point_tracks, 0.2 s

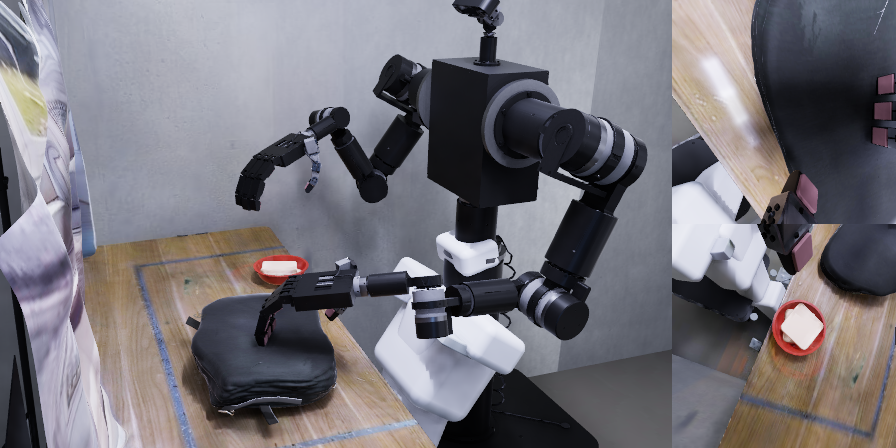R -121 -90 2153, 22 71 -67, -83 50 26, 117, tips -35 85 168, 64 208 225, 61 236 200, 62 255 169. L -45 233 1716, -28 6 96, 74 -62 26, 107, tips -30 -93 163, 29 -207 206, 26 -230 178, 26 -249 147. Camera 915, 0 -94 -34
0: (287.9, 166.6, 2.233)
1: (313.9, 181.6, 2.135)
2: (276.3, 205.1, 2.171)
3: (-0.035, 0.085, 0.168)
4: (0.064, 0.208, 0.225)
5: (0.061, 0.236, 0.200)
6: (0.062, 0.255, 0.169)
10: (330.8, 326.7, 1.601)
11: (336.7, 305.6, 1.732)
12: (296.5, 340.7, 1.699)
13: (-0.030, -0.093, 0.163)
14: (0.029, -0.207, 0.206)
15: (0.026, -0.230, 0.178)
16: (0.026, -0.249, 0.147)

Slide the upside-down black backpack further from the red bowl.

0: (287.9, 166.6, 2.233)
1: (313.8, 181.6, 2.135)
2: (276.3, 205.1, 2.171)
6: (0.062, 0.256, 0.169)
10: (329.6, 329.6, 1.588)
11: (335.5, 308.3, 1.719)
12: (295.3, 343.6, 1.687)
14: (0.030, -0.207, 0.206)
16: (0.025, -0.249, 0.147)
